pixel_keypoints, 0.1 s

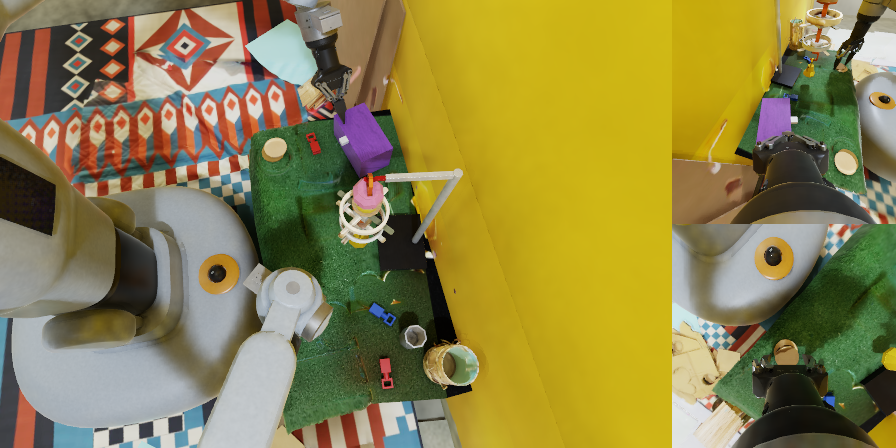R -64 208 818, 0 34 94, 58 -77 28, 74. L 17 -245 899, 26 76 59, -89 42 -15, 0. Camera 848, 0 -35 -94

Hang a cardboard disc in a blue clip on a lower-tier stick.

R465634496458670498482618496 L494270500503348500511344500
